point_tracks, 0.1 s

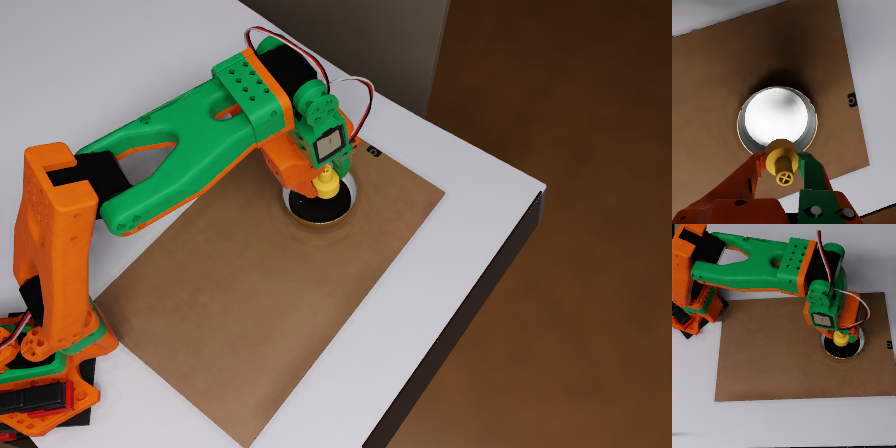R -8 -40 558, 10 38 92, 82 -55 14, 23. Camera 545, 0 -45 -89
0: (307.3, 100.0, 0.448)
1: (306.0, 191.1, 0.555)
2: (346.7, 164.3, 0.561)

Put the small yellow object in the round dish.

0: (302.2, 94.6, 0.454)
1: (306.8, 182.5, 0.562)
2: (336.3, 162.4, 0.567)
